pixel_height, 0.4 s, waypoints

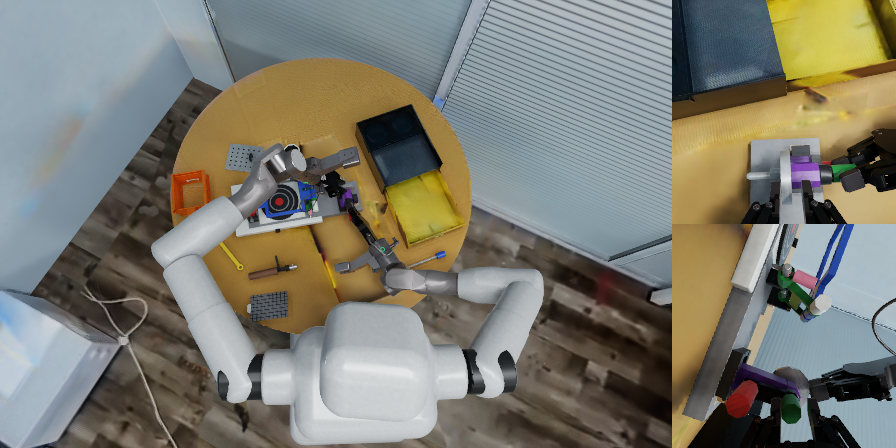R 46 1128 423, -49 11 87, -35 -93 -9, 25. L 19 1098 479, 56 82 11, 18 1 -98, 19. Camera 1227, 0 95 31, 100 0 0

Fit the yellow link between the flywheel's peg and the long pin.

R355215099499500500499 L329187164502509506499
